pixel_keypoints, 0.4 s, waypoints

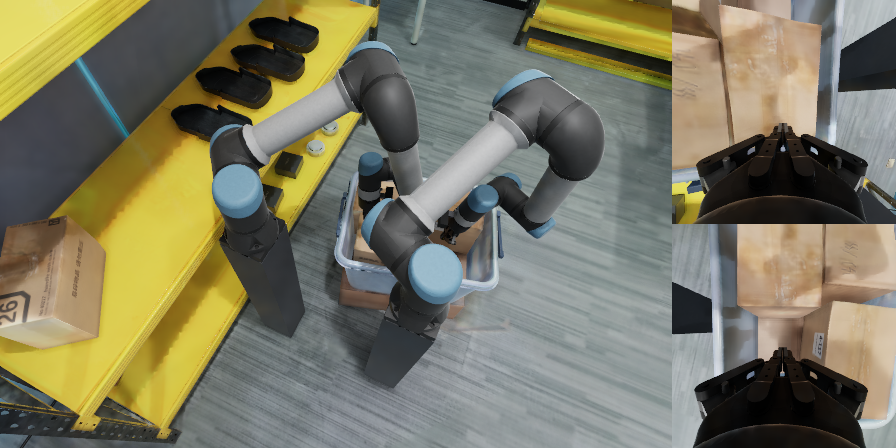R 386 42 1412, -16 42 90, 17 -88 44, 1. L 117 6 1447, 3 70 72, -18 71 -68, 1. Camera 1076, 0 -50 -87

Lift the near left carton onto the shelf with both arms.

R601495513588518514588514511 L516464503517501507517498502
